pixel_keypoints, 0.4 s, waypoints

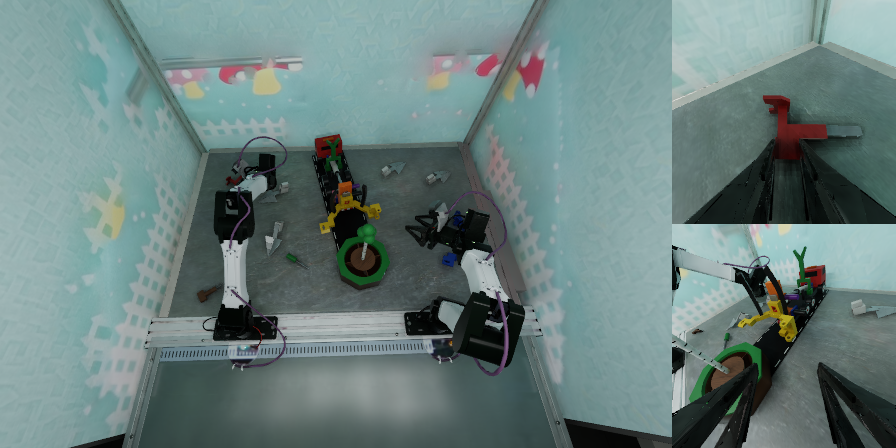R 248 -1 904, -74 -34 58, 66 -51 55, 60. L -389 -166 1156, -79 -6 61, 46 -72 52, 24. Camera 953, -1 -48 -88

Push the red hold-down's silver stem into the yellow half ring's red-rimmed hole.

R614520500572508503582491498 L412413425403419442399425454
